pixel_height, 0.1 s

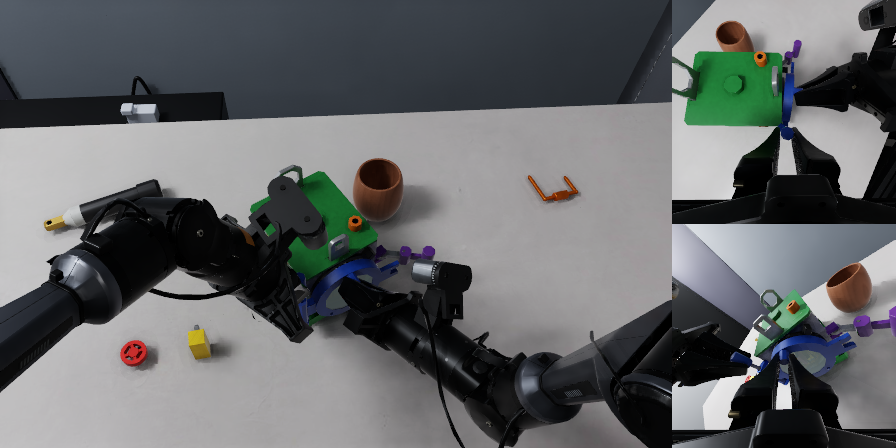R 23 613 347, -66 23 71, 62 70 35, 12. L -49 584 333, 41 87 28, 55 2 -83, 14. Camera 719, 0 81 59, 100 0 0

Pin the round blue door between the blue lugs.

R355289106500500500488 L293289132500499499486
